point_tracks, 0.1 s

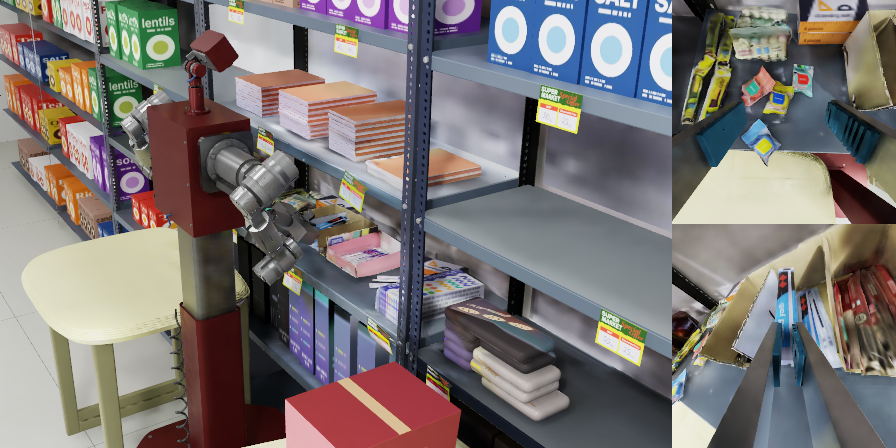R -71 14 2645, 44 14 89, 63 66 -42, 9. L -268 -130 2809, 46 65 61, 58 29 -76, 74. Camera 1091, 0 -92 -38
0: (295.2, 223.0, 2.539)
1: (310.8, 225.3, 2.651)
2: (316.5, 231.3, 2.639)
10: (237.1, 160.6, 2.736)
11: (263.5, 189.0, 2.773)
12: (249.2, 181.8, 2.845)

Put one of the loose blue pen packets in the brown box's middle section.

0: (296.2, 228.8, 2.555)
1: (312.0, 232.1, 2.666)
2: (316.3, 237.0, 2.657)
10: (237.1, 160.7, 2.736)
11: (263.5, 189.1, 2.773)
12: (249.2, 181.8, 2.845)
